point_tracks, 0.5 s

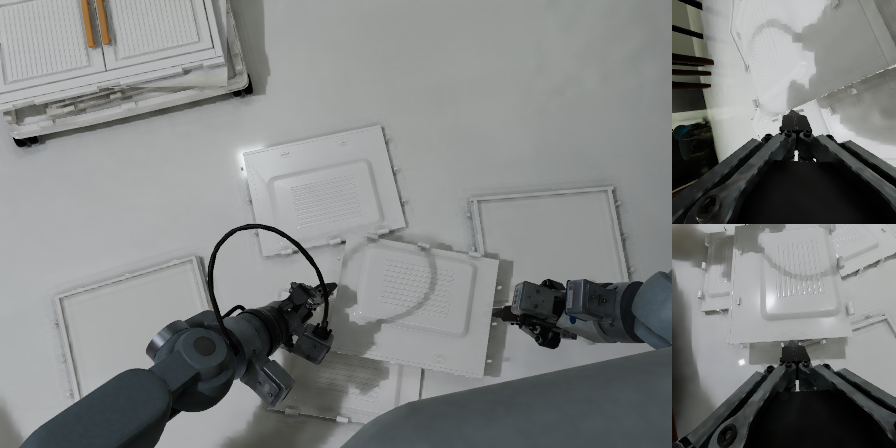R 238 135 1126, -53 12 84, 19 -95 25, 0. L -4 93 1136, 55 -28 78, -42 72 55, 0. Camera 1182, 0 -26 -96
0: (560.0, 314.0, 1.025)
1: (496.0, 322.1, 1.123)
2: (497.9, 308.8, 1.128)
10: (284.2, 316.6, 1.042)
11: (330.3, 291.0, 1.142)
12: (335.8, 281.9, 1.130)

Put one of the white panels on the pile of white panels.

0: (491.3, 358.7, 1.017)
1: (431.5, 365.1, 1.113)
2: (433.1, 351.5, 1.118)
10: (224.0, 374.3, 1.030)
11: (275.3, 341.7, 1.130)
12: (279.9, 332.8, 1.119)
